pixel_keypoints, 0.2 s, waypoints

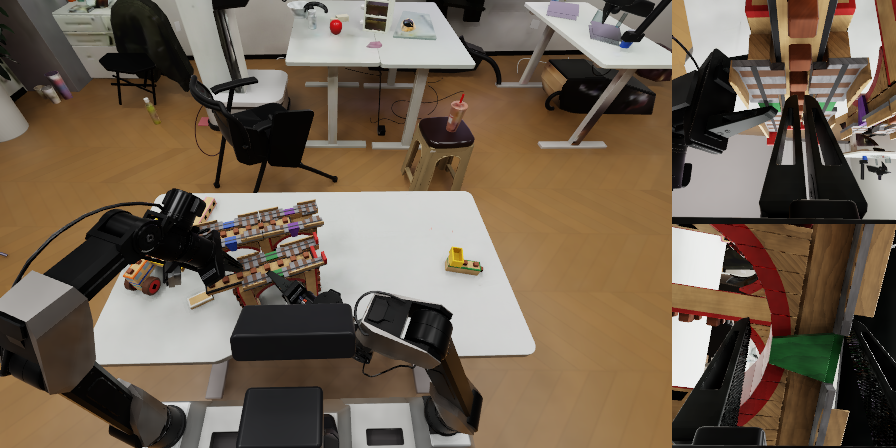R -144 132 714, -77 -49 41, -10 -53 -84, 58. L -219 97 673, 47 40 78, -32 -75 58, 3. Camera 804, 1 -63 -78

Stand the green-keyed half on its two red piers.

R478628504444594505436570500 L357537500402560497403569503
